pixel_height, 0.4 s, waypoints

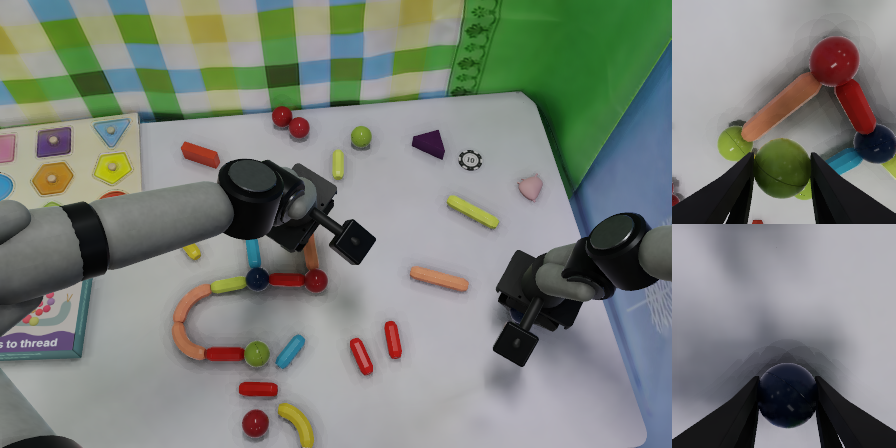R 265 810 283, 0 100 0, -85 0 53, 34. L -51 745 378, 1 99 13, -56 12 -82, 34. Camera 830, 0 89 46, 100 0 0

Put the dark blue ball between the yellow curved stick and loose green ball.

R523310021500500499493 L310267088500500500493
